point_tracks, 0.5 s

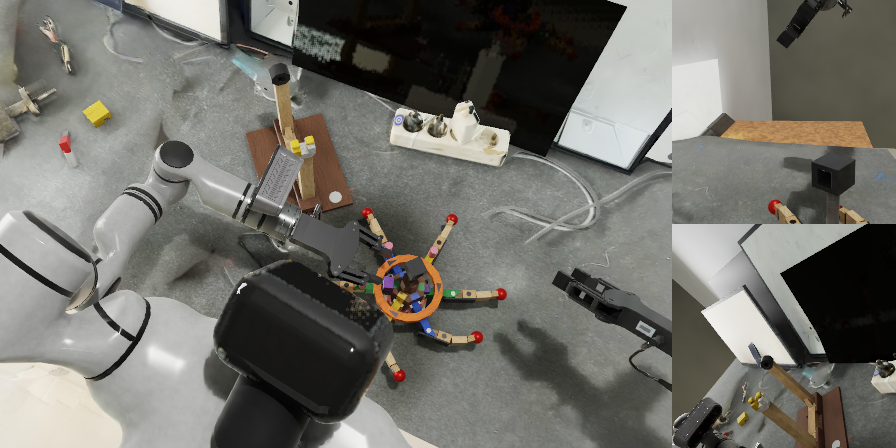R 291 70 754, -65 -46 60, 68 -2 73, 43. L 62 60 919, 90 42 14, -36 88 -32, 37. Camera 1013, 0 -38 -93
0: (670.8, 337.8, 0.682)
1: (564.1, 283.4, 0.731)
2: (584.6, 279.1, 0.777)
10: (304.7, 230.9, 0.903)
11: (371.1, 282.1, 0.910)
12: (384.1, 247.7, 0.929)

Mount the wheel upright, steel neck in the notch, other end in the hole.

0: (670.8, 337.8, 0.682)
1: (564.0, 283.4, 0.731)
2: (584.6, 279.2, 0.777)
10: (304.9, 235.6, 0.925)
11: (370.9, 284.7, 0.929)
12: (383.1, 250.5, 0.949)
